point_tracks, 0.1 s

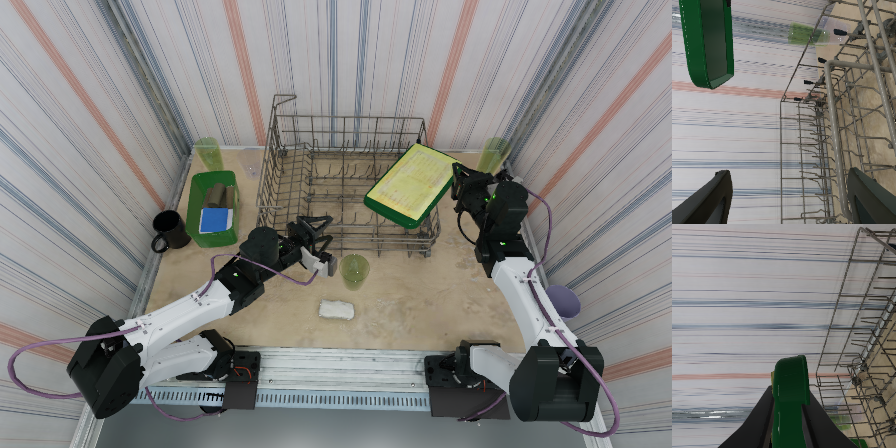R 279 -129 823, -26 -77 58, 5 59 81, 12. L -19 12 818, 76 -45 47, -1 72 70, 60. Camera 952, 0 -54 -84
0: (481.4, 206.7, 0.753)
1: (457.1, 163.5, 0.810)
2: (454.0, 173.4, 0.835)
10: (284.6, 254.4, 0.762)
11: (327.9, 241.0, 0.846)
12: (327.5, 216.6, 0.790)

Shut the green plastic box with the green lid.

0: (481.4, 206.7, 0.753)
1: (456.5, 165.4, 0.815)
2: (454.6, 171.6, 0.831)
10: (288.6, 248.5, 0.742)
11: (335.2, 231.5, 0.815)
12: (333.3, 208.8, 0.752)
